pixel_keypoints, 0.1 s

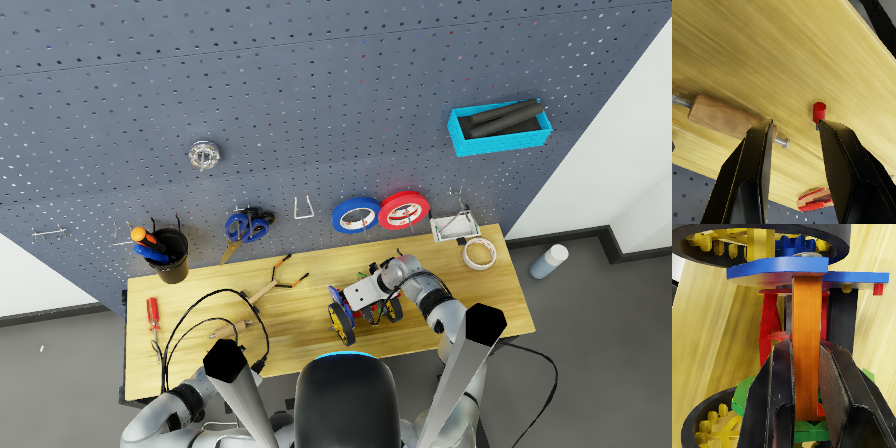R 59 168 1052, -44 46 77, -45 -86 25, 13. L -245 293 1051, -18 16 97, -64 73 -24, 26. Camera 1128, 1 -43 -90

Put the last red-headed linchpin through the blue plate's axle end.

R555583500529619502524607498 L383706505375713500391684505
